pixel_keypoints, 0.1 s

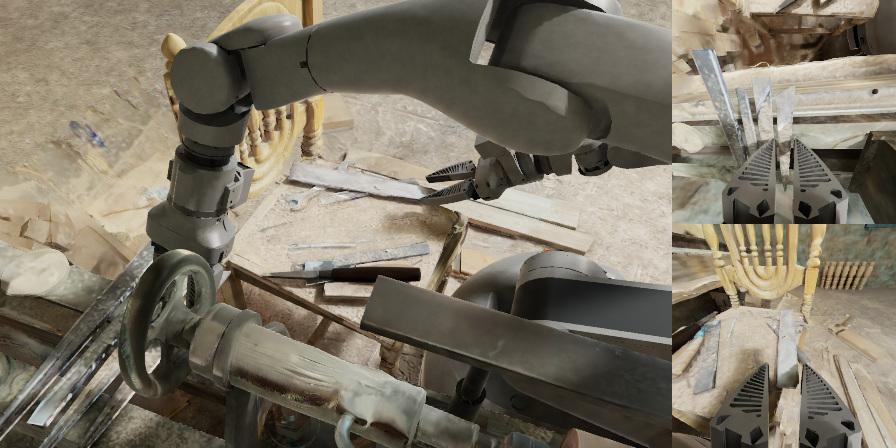R 205 -76 1295, -79 19 59, 28 -74 61, 57. L -208 118 787, -27 82 50, 88 42 -21, 30. Camera 981, 0 -64 -77

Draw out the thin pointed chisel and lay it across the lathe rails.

R658409472601451472608410476 L359483462364614464328585466
